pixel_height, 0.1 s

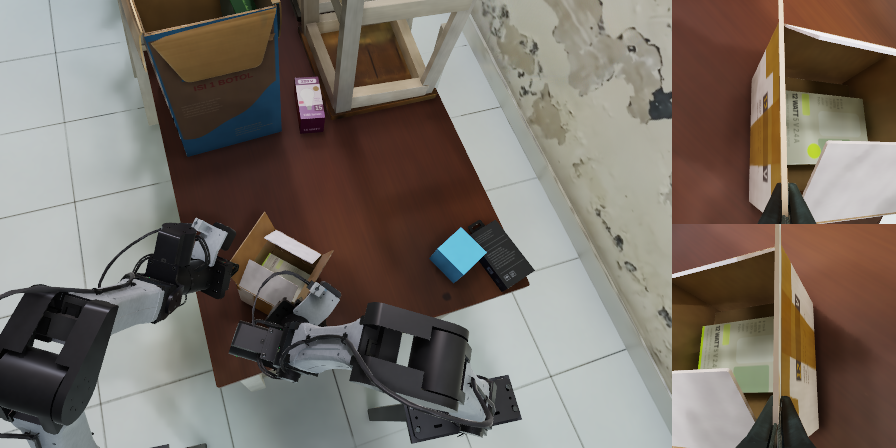R 17 941 220, 9 72 68, 82 33 -46, 2. L -122 937 288, 53 75 40, 83 -36 -44, 2. Camera 1103, 9 92 39, 100 -9 0

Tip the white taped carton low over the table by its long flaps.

R298299189501501522498 L228261192485500487498
